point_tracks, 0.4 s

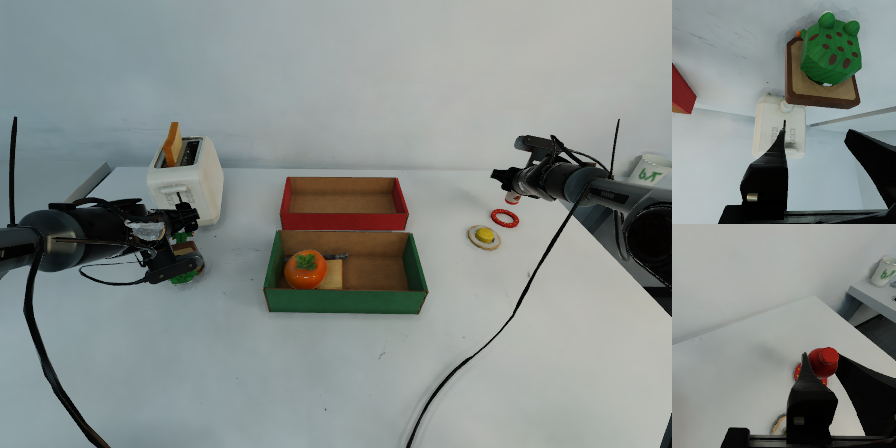R 452 -99 698, 36 -7 93, 89 33 -32, 32. L -338 6 551, -37 0 93, -88 34 -34, 77. Camera 512, 2 -73 -68
0: (532.7, 180.2, 0.587)
1: (507.5, 180.8, 0.706)
2: (530.4, 186.8, 0.690)
10: (146.8, 228.1, 0.439)
11: (134.8, 235.9, 0.534)
12: (188.8, 218.9, 0.568)

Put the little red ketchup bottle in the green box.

0: (536.8, 178.7, 0.582)
1: (512.3, 180.6, 0.701)
2: (532.9, 186.1, 0.685)
10: (146.7, 228.2, 0.439)
11: (134.4, 235.9, 0.534)
12: (189.1, 218.8, 0.568)
